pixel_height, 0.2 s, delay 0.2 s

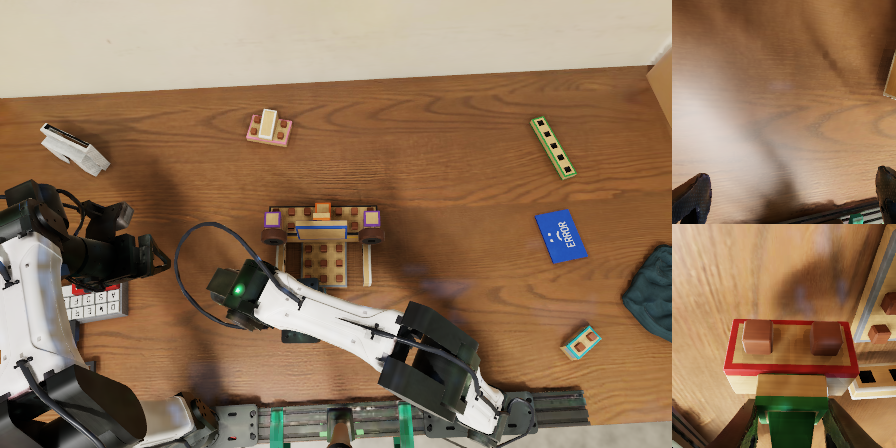R -37 806 133, 35 93 9, -1 -9 100, 31. L -334 730 196, 30 95 12, 94 -31 15, 81. Camera 911, -1 94 35, 100 1 0

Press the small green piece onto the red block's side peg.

R352314129521528520469 L144269181500500500501
